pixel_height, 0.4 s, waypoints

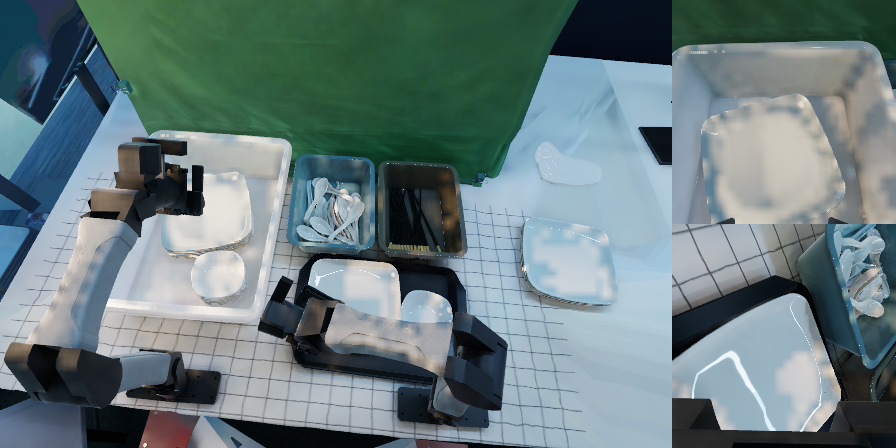R 29 836 278, 8 77 64, 44 -60 67, 27. L -311 714 474, 6 70 71, 100 1 -9, 73. Camera 966, 2 86 51, 100 -3 0

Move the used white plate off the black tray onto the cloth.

R351345105503468475501 L185203252500500500500
